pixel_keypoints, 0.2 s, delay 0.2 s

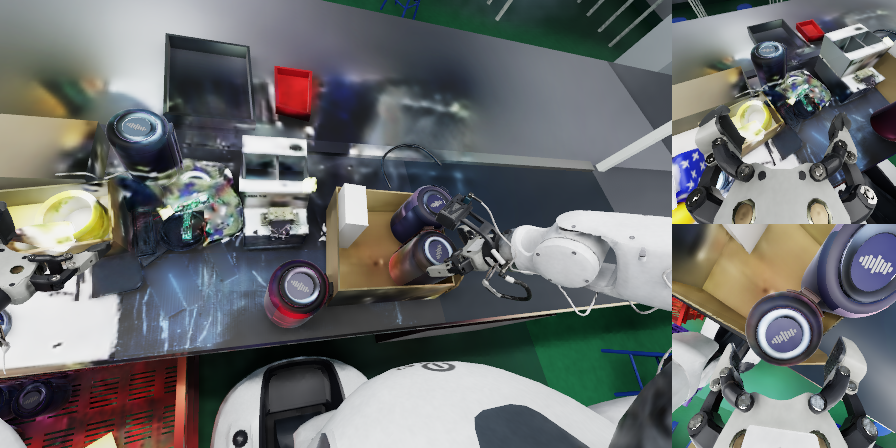R 231 65 672, -51 11 86, 69 -54 48, 120. L -392 5 446, 14 -64 75, 93 34 12, 120. Camera 711, 27 -42 -87

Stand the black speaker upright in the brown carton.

R707531472629565473661505479 L186476607302461615218409628
